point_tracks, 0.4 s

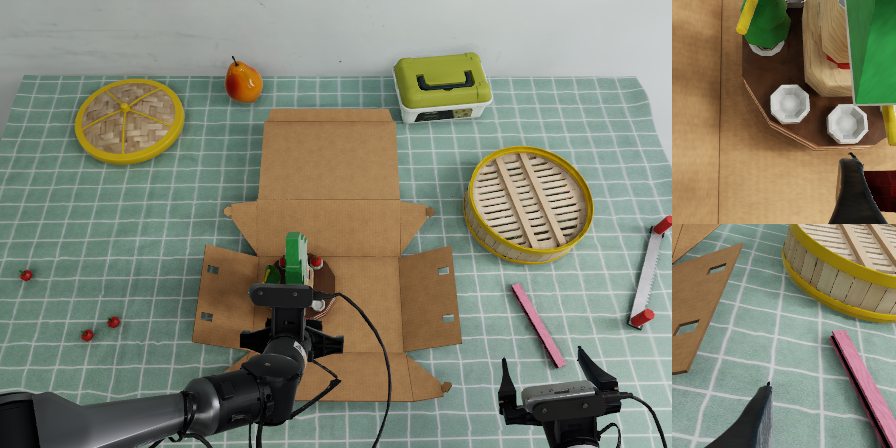R 296 198 733, 1 -62 78, 97 -17 -14, 100. L -56 155 794, 7 -13 99, 100 4 -7, 29. Camera 851, 0 -47 -88
0: (573.7, 444.0, 0.639)
1: (500.9, 368.7, 0.741)
2: (587.8, 357.6, 0.724)
10: (286.1, 354.0, 0.675)
11: (315.3, 325.6, 0.792)
12: (283.6, 323.9, 0.795)

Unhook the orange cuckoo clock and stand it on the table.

0: (573.7, 444.0, 0.639)
1: (500.9, 368.6, 0.741)
2: (587.9, 357.6, 0.724)
10: (281.5, 361.3, 0.652)
11: (309.4, 330.9, 0.769)
12: (280.5, 329.7, 0.772)
